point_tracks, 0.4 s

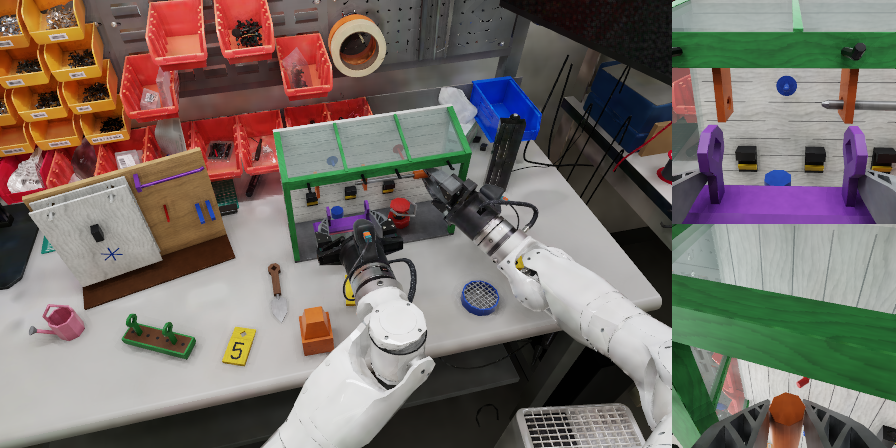R 171 -95 905, -66 -69 29, -3 42 91, 17. L 24 -8 859, -20 -60 78, 98 -17 11, 77. Camera 774, -3 -69 -73
0: (469.7, 217.5, 0.870)
1: (425.6, 170.6, 0.889)
2: (421.8, 180.3, 0.922)
10: (364.4, 262.9, 0.766)
11: (374.0, 215.4, 0.865)
12: (323.1, 224.4, 0.854)

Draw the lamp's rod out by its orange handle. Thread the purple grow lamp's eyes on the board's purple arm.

0: (462.4, 218.8, 0.869)
1: (417.6, 174.1, 0.895)
2: (415.7, 179.3, 0.913)
10: (364.4, 262.8, 0.766)
11: (363.4, 217.2, 0.862)
12: (333.8, 222.4, 0.856)
